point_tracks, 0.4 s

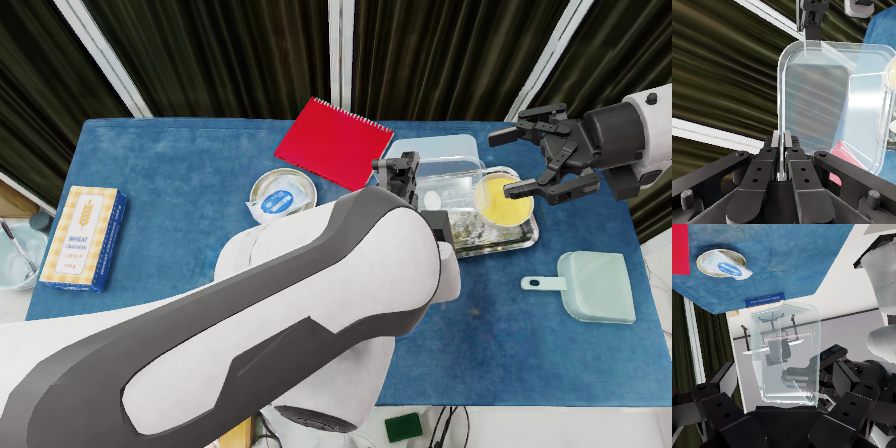R 219 -79 580, -93 22 29, 1 82 -58, 85. L 92 -74 556, 33 -70 63, 31 71 63, 3. Camera 842, 0 -39 -92
0: (600.9, 139.3, 0.545)
1: (492.1, 136.6, 0.610)
2: (510.5, 195.1, 0.550)
10: (384.0, 233.5, 0.480)
11: (410.6, 172.8, 0.563)
12: (406.9, 158.6, 0.549)

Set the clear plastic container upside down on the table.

0: (602.6, 140.1, 0.543)
1: (493.4, 136.9, 0.609)
2: (511.5, 195.5, 0.548)
10: (384.0, 233.6, 0.481)
11: (410.3, 172.1, 0.562)
12: (407.1, 159.6, 0.550)
